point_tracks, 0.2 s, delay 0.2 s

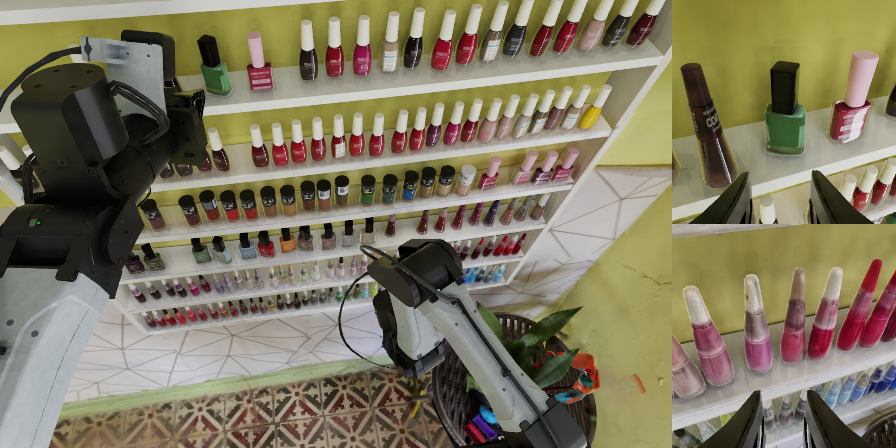R 152 133 1002, 17 -54 82, 98 13 -12, 23. L -179 -150 510, 14 -67 73, 99 11 -9, 30. Camera 677, 0 -57 -82
0: (398.6, 318.3, 0.903)
1: (392.2, 279.8, 1.005)
2: (410.6, 282.4, 0.999)
10: (135.9, 153.6, 0.423)
11: (204.8, 99.2, 0.508)
12: (164.8, 95.7, 0.512)

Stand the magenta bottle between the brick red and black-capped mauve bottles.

0: (398.3, 319.0, 0.887)
1: (392.7, 279.6, 0.988)
2: (411.0, 282.8, 0.983)
10: (128.5, 141.9, 0.417)
11: (205.2, 89.6, 0.499)
12: (165.8, 83.8, 0.505)
